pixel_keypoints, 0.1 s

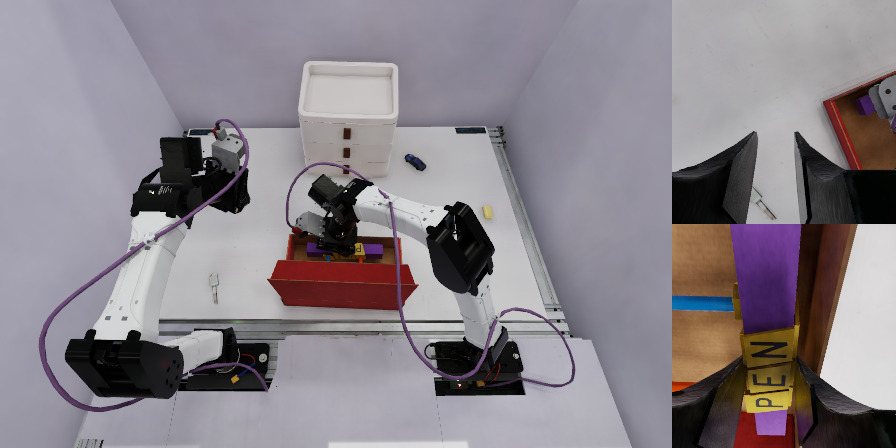R 21 68 891, -23 51 83, 4 -85 53, 36. L -220 -66 752, 33 -25 91, 90 36 -23, 29. Camera 853, -2 -51 -86

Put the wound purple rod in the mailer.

R519511516507546526508537504 L371473500416464499397451501
